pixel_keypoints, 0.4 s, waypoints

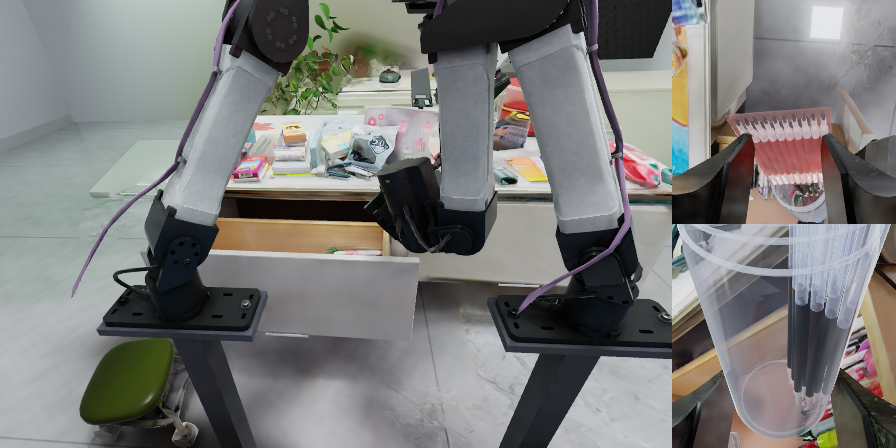R 99 -25 672, 3 -34 94, 73 65 21, 51. L 226 -159 609, 57 67 47, -2 58 -81, 37. Camera 819, -4 -84 -54

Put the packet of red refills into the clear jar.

R558514500540467502561494498 L591291518622386526615373507
